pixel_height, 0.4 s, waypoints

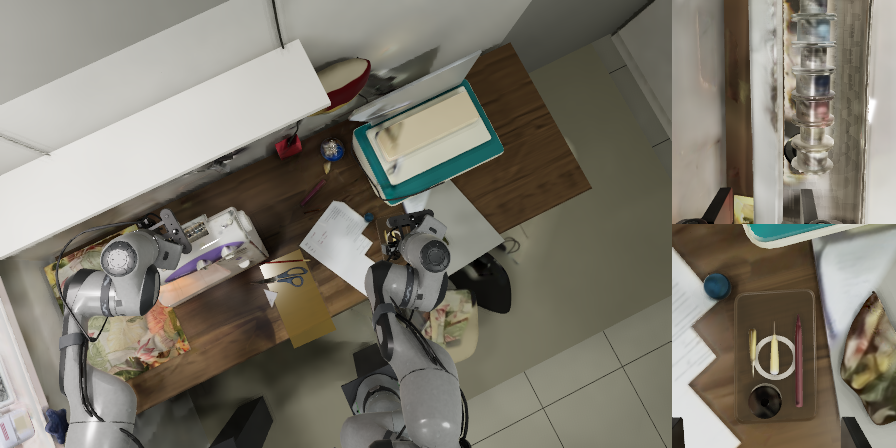R 207 1296 90, -3 99 16, 98 0 20, 88. L -478 1213 96, -14 97 20, 44 24 -87, 42. Camera 1489, 0 99 11, 100 0 0

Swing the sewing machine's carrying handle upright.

R404242193500500500501 L165236270501500497460
